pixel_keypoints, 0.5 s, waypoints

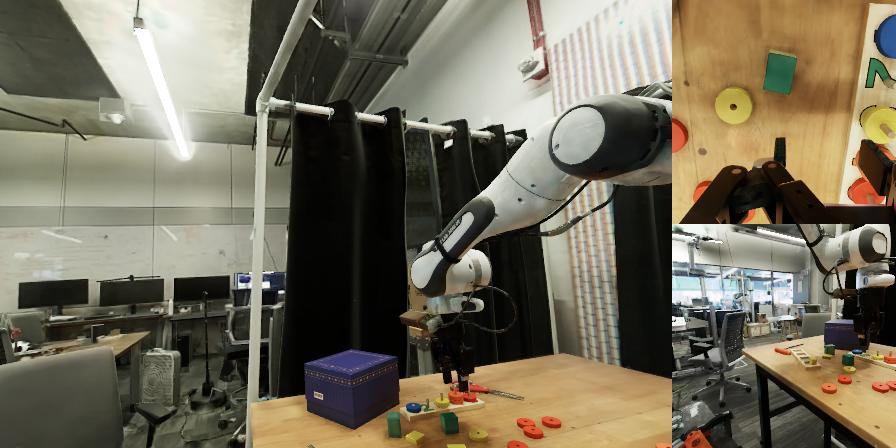R 286 384 789, 7 99 -15, -28 16 95, 54. Camera 369, -5 -99 14

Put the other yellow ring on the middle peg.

R629680410646774404624756412
